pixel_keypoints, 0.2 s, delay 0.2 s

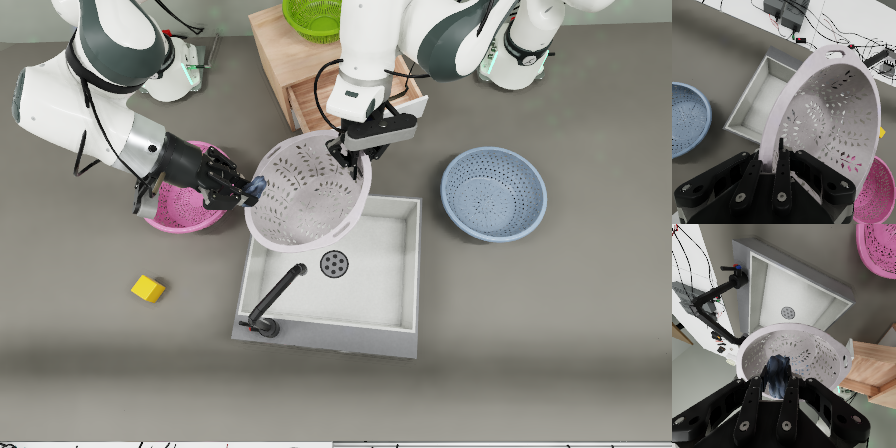R -159 -56 733, 71 32 63, -21 -76 61, 33. L 43 -106 801, -2 64 77, -94 25 -24, 15. Camera 1026, -4 -34 -94

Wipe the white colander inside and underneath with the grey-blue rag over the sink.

R307434468381466449381454423 L548350460521424462530423462
